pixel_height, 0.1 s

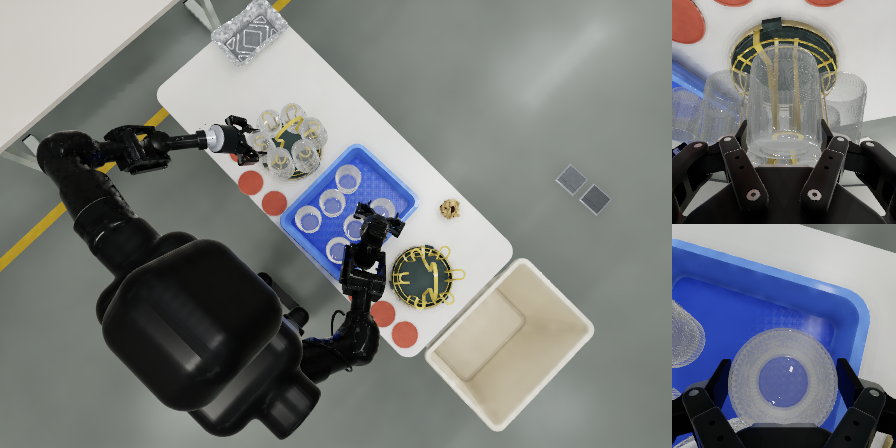R 146 1304 222, 26 79 56, 90 0 -43, 87. L -218 1232 404, 59 79 18, -30 0 95, 69. Camera 1388, 0 99 13, 100 0 0

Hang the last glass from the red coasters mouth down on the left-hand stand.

R383209085500500500501 L260142158500500500486
